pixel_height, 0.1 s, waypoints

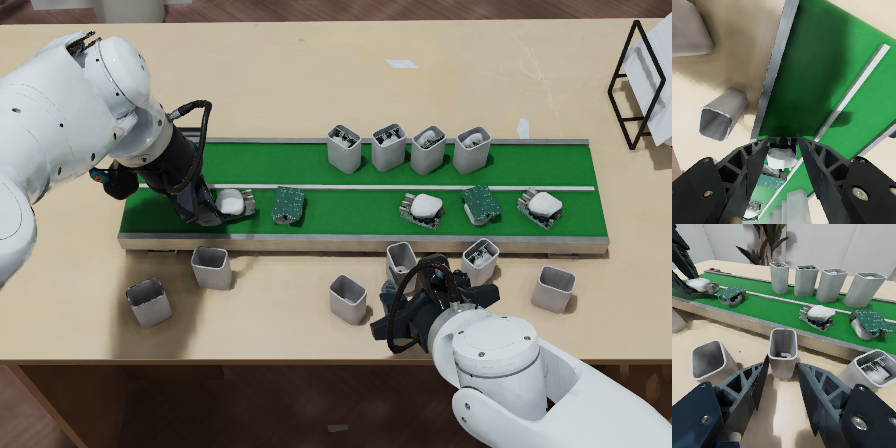R 68 831 494, -26 58 77, 95 0 32, 29. L -171 806 588, 32 94 10, -31 0 95, 34. Camera 869, -2 82 57, 100 2 0

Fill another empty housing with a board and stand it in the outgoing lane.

R408257078501500500471 L209185100501500500466
